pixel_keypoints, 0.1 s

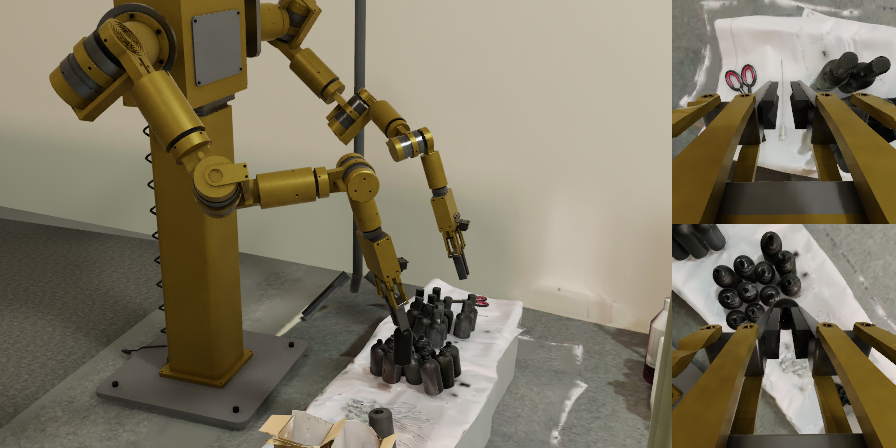R 139 209 1695, 29 84 46, 42 32 -85, 11. L 341 129 2105, 30 93 22, -33 32 -89, 13. Camera 966, 0 -94 -34

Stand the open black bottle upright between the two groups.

R550550499562615497567620502 L615509499626575497628566501
